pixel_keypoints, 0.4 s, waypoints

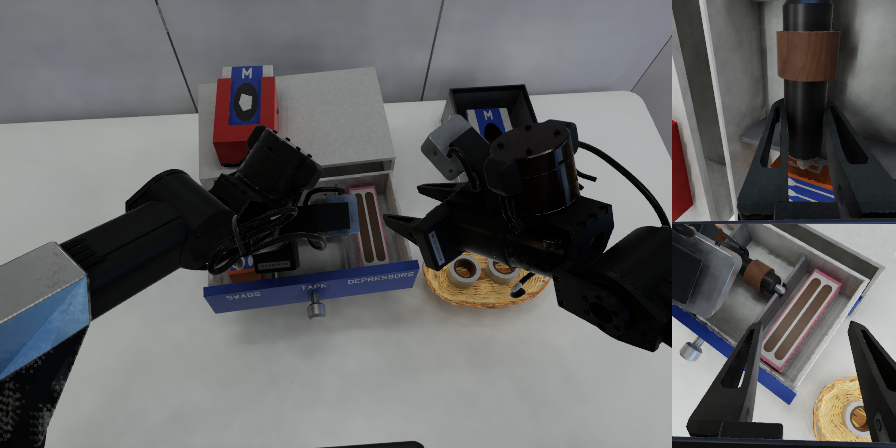R 82 -21 543, -57 -22 79, 74 -57 37, 55. L -59 0 641, 21 -2 98, 11 99 -1, 24. Camera 686, 0 -47 -88

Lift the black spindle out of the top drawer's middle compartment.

R655498523532499485571422490 L398475446455492446452454445
